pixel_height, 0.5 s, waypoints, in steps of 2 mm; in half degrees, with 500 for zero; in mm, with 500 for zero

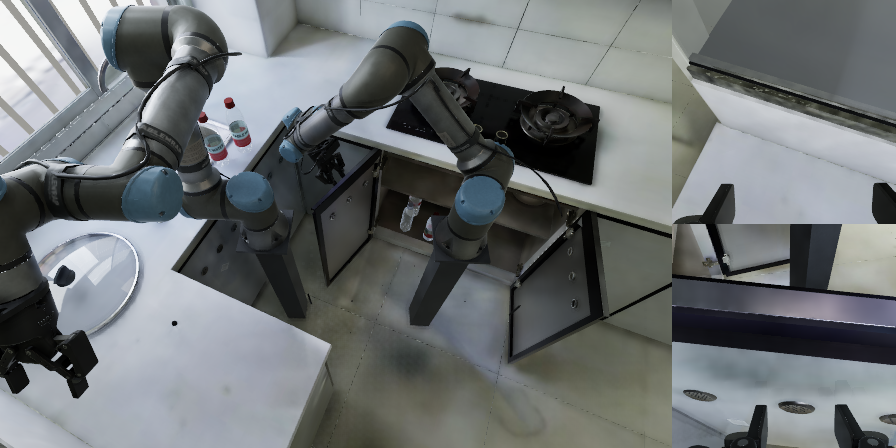R -24 1101 867, 53 76 -36, -56 0 -83, 47. L -431 548 64, -4 82 -57, -100 0 7, 87. Camera 1723, -3 85 52, 100 4 0

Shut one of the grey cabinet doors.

R345185312500498499453 L052391587500500500501
